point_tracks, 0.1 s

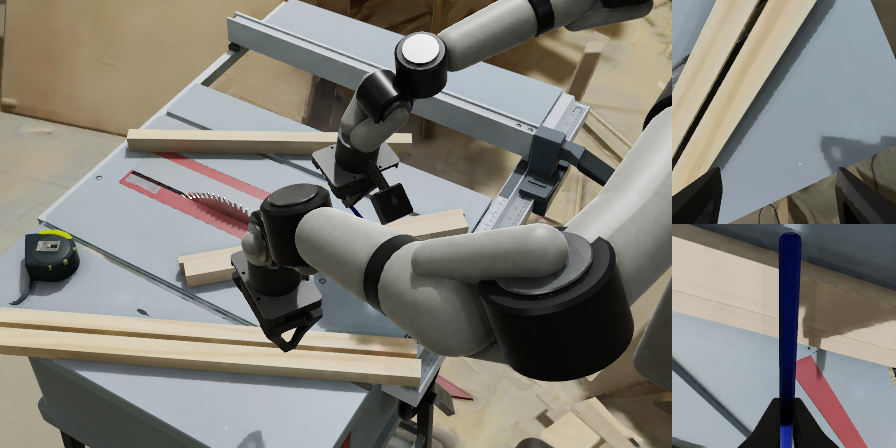R 18 -36 1209, -10 59 80, -85 36 -37, 6. L -66 118 988, -1 69 73, 47 64 -60, 52. Camera 931, 1 -68 -73
0: (358.8, 142.3, 1.113)
1: (356.4, 195.5, 1.214)
2: (340.8, 202.0, 1.205)
10: (274.1, 257.7, 0.901)
11: (292.4, 349.4, 0.966)
12: (265.5, 304.3, 1.010)

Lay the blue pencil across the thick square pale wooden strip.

0: (358.5, 153.9, 1.108)
1: (355.0, 207.1, 1.208)
2: (342.3, 212.1, 1.201)
10: (274.2, 258.0, 0.901)
11: (292.5, 349.6, 0.966)
12: (265.7, 304.5, 1.010)
